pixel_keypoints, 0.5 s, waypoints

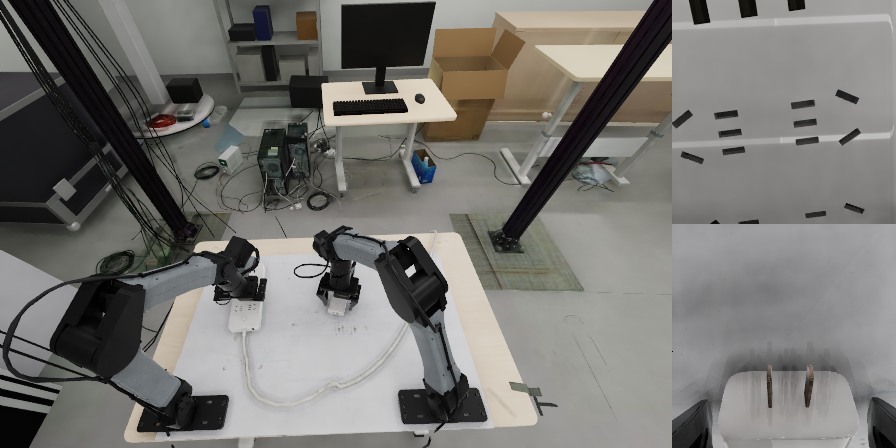R 7 240 833, -4 83 55, 98 15 -16, 74. L -274 218 849, 2 50 87, 100 1 -3, 98. Camera 803, -1 -66 -75

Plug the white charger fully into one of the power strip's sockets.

R511560406493596434529605432 L395574436432592445390591450
